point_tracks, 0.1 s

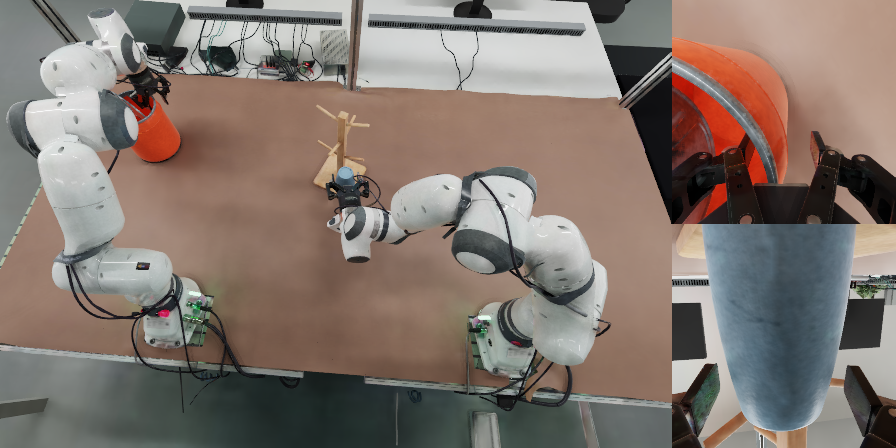R 32 -180 1163, -10 -83 55, -99 9 -6, 84. L -667 -446 1217, -3 42 91, 66 -68 34, 53. Camera 1097, 1 -40 -92
0: (349.2, 200.5, 1.097)
1: (359.2, 173.1, 1.166)
2: (330.7, 175.3, 1.160)
10: (143.2, 79.7, 1.108)
11: (167.5, 100.7, 1.229)
12: (151.2, 111.4, 1.205)

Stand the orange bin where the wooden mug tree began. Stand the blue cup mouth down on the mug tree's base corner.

0: (350.8, 205.6, 1.080)
1: (361.0, 177.5, 1.148)
2: (332.1, 179.8, 1.143)
10: (139.3, 73.9, 1.086)
11: (164.4, 96.1, 1.207)
12: (147.6, 106.9, 1.182)
